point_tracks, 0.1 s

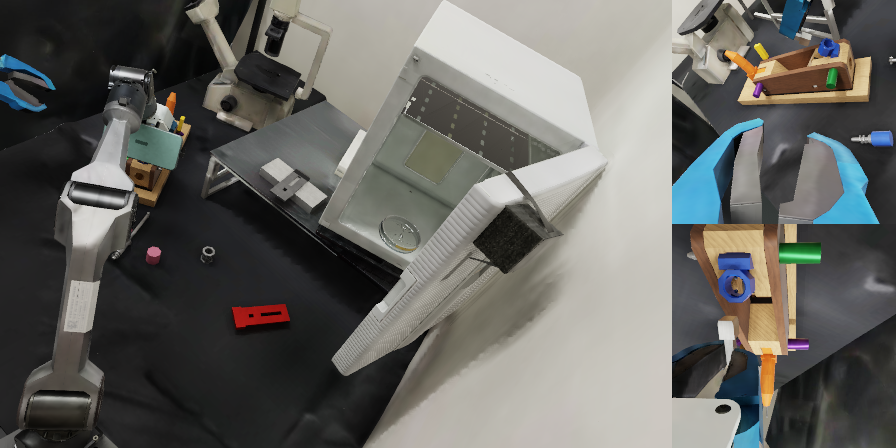R -416 -225 1085, -27 9 96, -93 -28 -23, 7. L -602 -262 939, 52 17 84, 4 97 -23, 29. Camera 867, 37 -66 -66
0: (155.6, 112.9, 0.970)
1: (166.9, 131.3, 1.088)
2: (155.5, 127.6, 1.082)
10: (-25.2, 70.4, 0.839)
11: (42.4, 107.8, 0.934)
12: (44.8, 86.0, 0.945)

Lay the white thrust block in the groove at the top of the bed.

0: (148.3, 111.3, 0.974)
1: (159.2, 128.0, 1.091)
2: (150.4, 125.9, 1.087)
10: (-25.2, 70.4, 0.839)
11: (42.4, 107.9, 0.934)
12: (44.8, 85.9, 0.945)
